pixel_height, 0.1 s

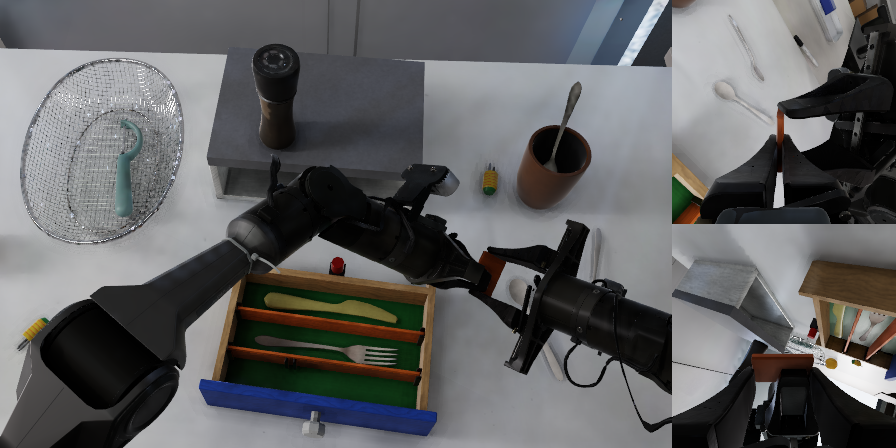R 192 700 325, -66 49 57, -40 40 -82, 45. L 177 709 327, 83 54 -11, 40 -72 -56, 4. Camera 861, 2 87 48, 100 -3 0

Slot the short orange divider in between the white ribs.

R492276161500500500455 L479272158502498499496
